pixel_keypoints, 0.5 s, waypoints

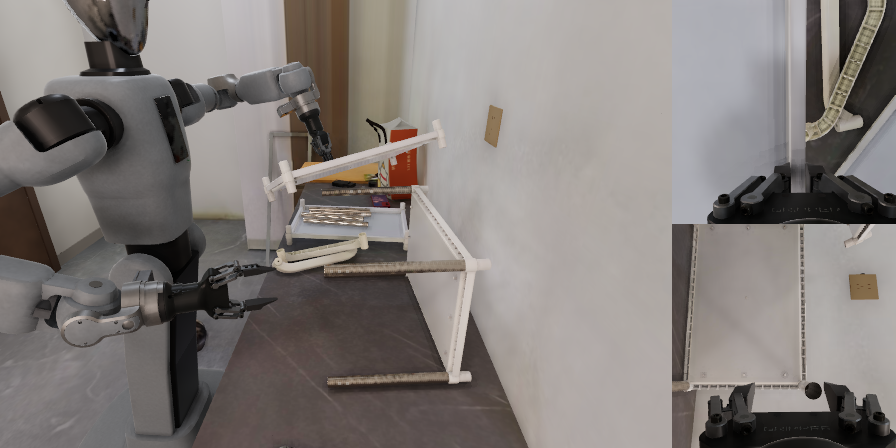R -120 113 707, 94 -11 31, 3 -92 -40, 63. L -11 -172 1201, 39 91 11, -32 2 95, 14. Camera 646, 0 -91 -41

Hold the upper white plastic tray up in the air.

R372559420438548468425489489 L483352362502411363501412371
